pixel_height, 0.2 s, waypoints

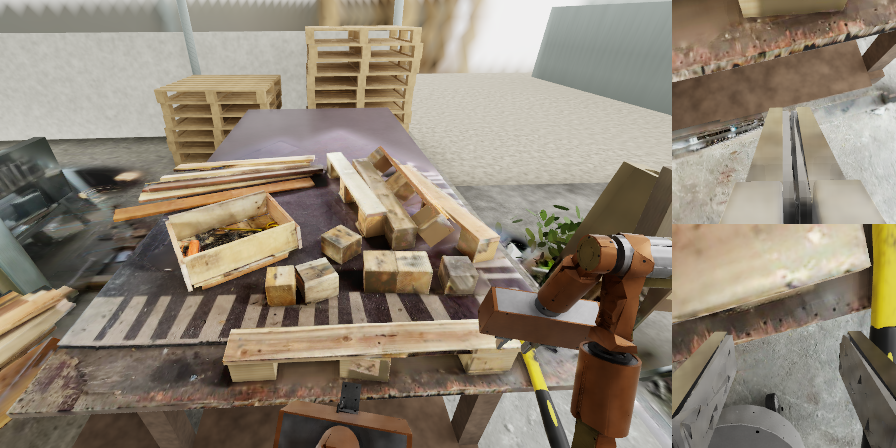R 325 512 378, 5 96 26, 98 1 -22, 36. L 21 525 257, 11 80 58, 98 -1 -18, 0. Base. Camera 645, 0 54 84, 100 0 0

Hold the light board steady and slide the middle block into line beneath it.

R512345134501499500500 L351418120501500499500 B519506498
